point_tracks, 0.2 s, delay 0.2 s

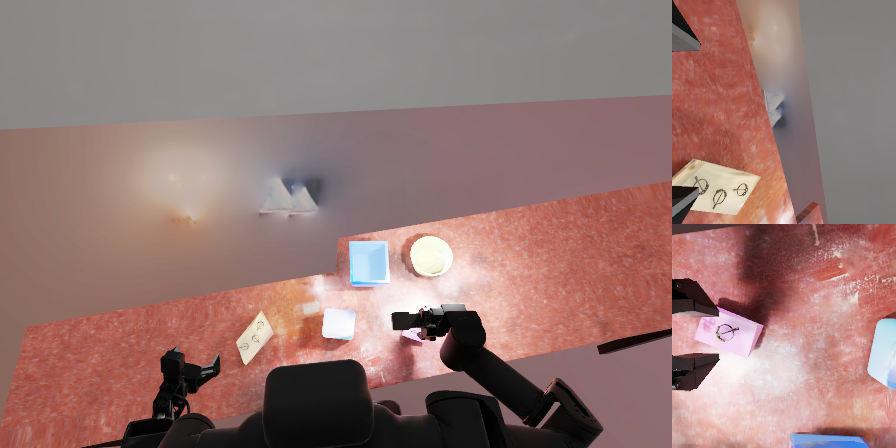R 251 302 1251, -12 35 93, -5 -94 34, 34. L -374 347 1173, 14 -46 88, 98 16 -7, 107. Camera 1344, 0 -43 -90
0: (434.9, 321.1, 1.139)
1: (422.5, 336.0, 1.242)
2: (420.3, 317.3, 1.260)
10: (180.5, 384.3, 1.068)
11: (222.5, 354.1, 1.169)
12: (178.4, 345.7, 1.178)

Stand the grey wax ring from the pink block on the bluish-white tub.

0: (430.2, 320.3, 1.150)
1: (423.5, 337.6, 1.249)
2: (418.6, 319.4, 1.271)
